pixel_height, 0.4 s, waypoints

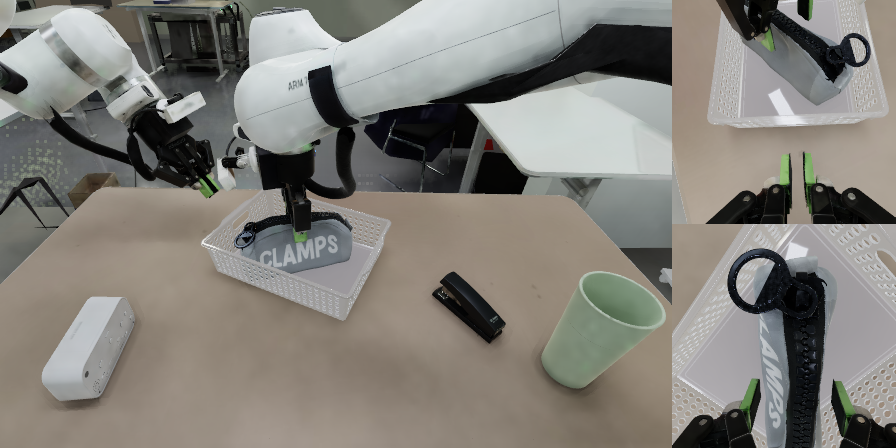R -67 406 503, -1 100 -1, -30 0 95, 64. L -240 373 575, 58 78 -26, -41 0 -91, 10. Camera 484, 1 62 78, 100 -2 0

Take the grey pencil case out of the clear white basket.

R296231068501501499457 L210190110500500500499
